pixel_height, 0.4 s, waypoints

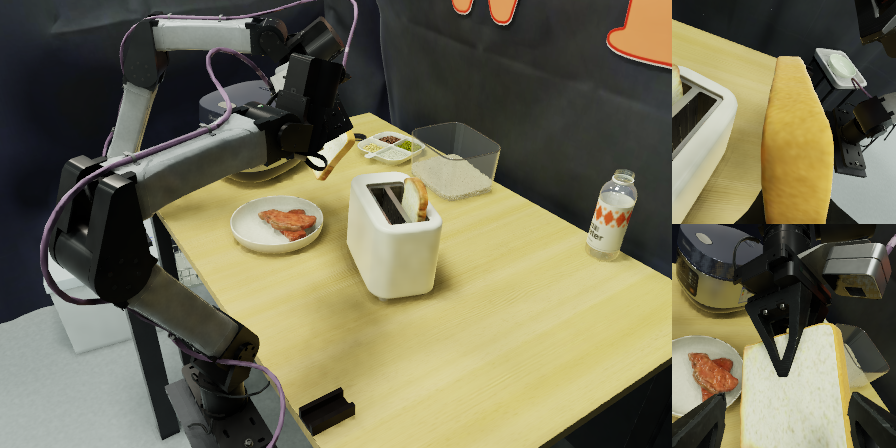R -40 352 865, 1 29 96, 90 -43 12, 65. L -26 398 941, 31 42 -85, -77 -41 -48, 8. Camera 697, 0 54 84, 100 0 0

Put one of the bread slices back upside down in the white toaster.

R312121346500500500501 L322130299533543410496
